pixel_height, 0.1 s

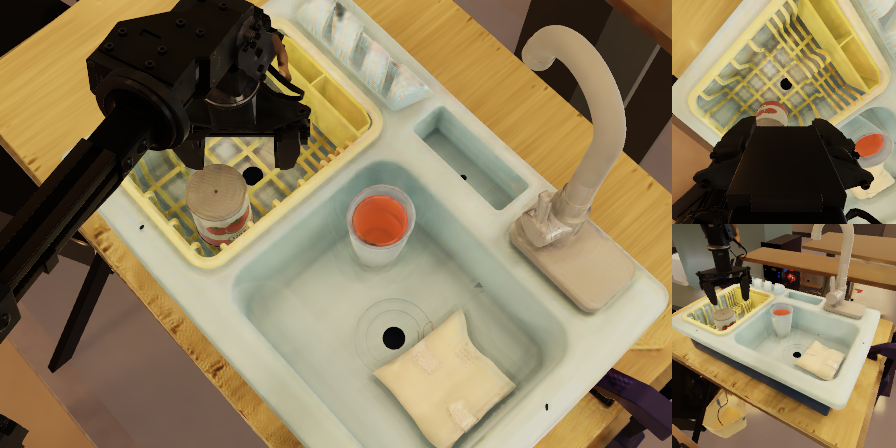R -69 608 302, -2 100 0, 100 2 1, 51. Camera 733, 0 93 37, 100 0 0

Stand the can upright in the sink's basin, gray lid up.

R212143121500494499501
